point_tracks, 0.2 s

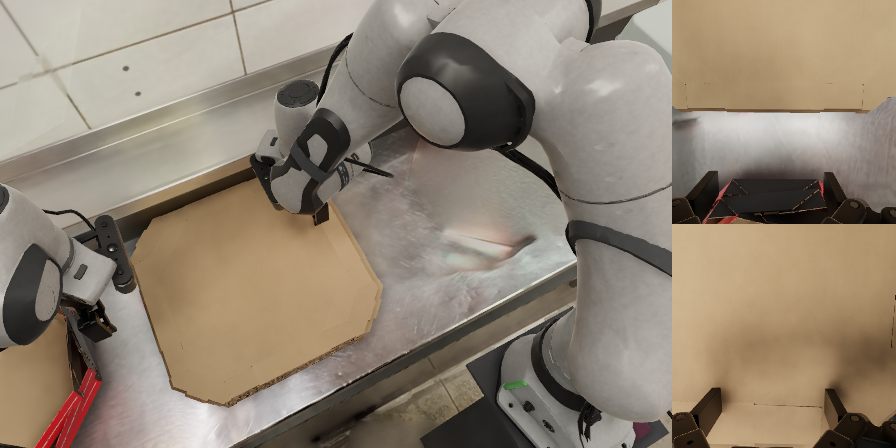R -58 -37 1090, 0 48 87, -45 -78 43, 85. L -393 143 847, -1 47 88, 44 79 -42, 86. Camera 988, 0 -47 -88
0: (306.5, 176.0, 0.985)
1: (320.1, 226.1, 1.067)
2: (299.4, 189.2, 1.113)
10: (71.6, 282.4, 0.741)
11: (112.1, 336.2, 0.824)
12: (96.6, 282.3, 0.869)

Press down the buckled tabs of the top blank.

0: (314.8, 165.4, 0.949)
1: (328.4, 218.5, 1.030)
2: (306.6, 180.8, 1.077)
